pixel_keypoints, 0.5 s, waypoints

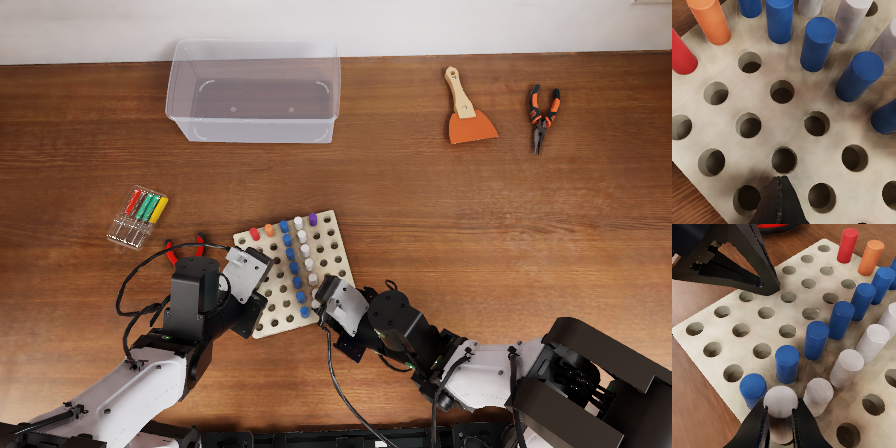R -24 135 741, -75 -19 63, 47 -82 32, 12. L -135 105 779, 34 -23 91, 86 48 -19, 0. Camera 794, 1 -37 -93

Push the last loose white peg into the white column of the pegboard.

R546663497483632500489616494 L380641506424604507414595507
